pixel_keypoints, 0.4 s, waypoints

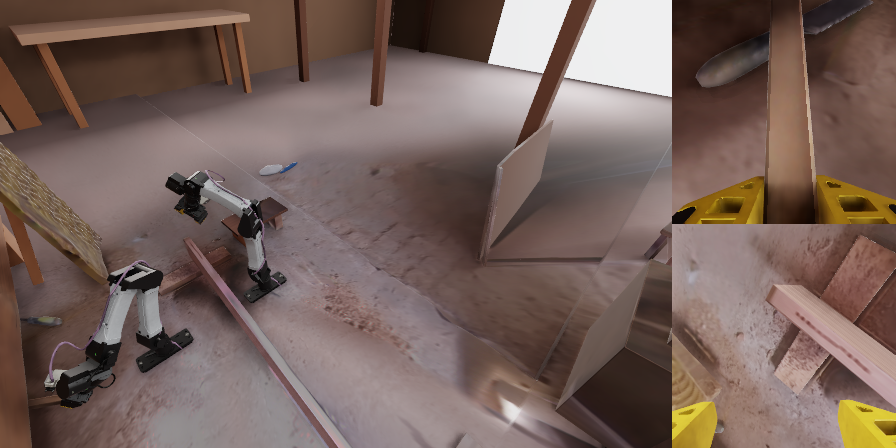R -623 -33 1360, -41 48 77, 84 52 13, 63. L -870 564 1035, -77 58 26, -18 -60 78, 24. Camera 1176, 0 -78 -63

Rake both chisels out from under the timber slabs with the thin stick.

R357466500346480499365497501 L264761463243780454240790472
